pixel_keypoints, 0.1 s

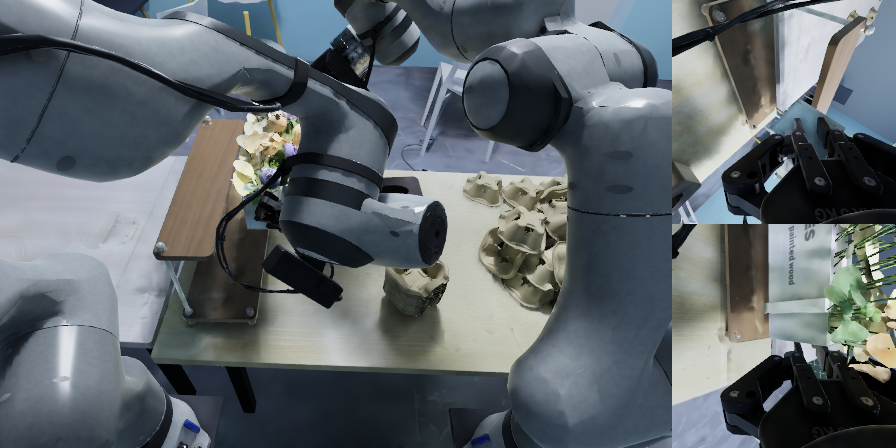R -116 -247 903, -77 58 27, -61 -53 -59, 22. L -116 -9 689, -65 -6 76, -63 -51 -58, 23. Camera 780, 3 -67 -74

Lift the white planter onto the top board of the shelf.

R479259462444326458432308461 L459460459407444462429469468
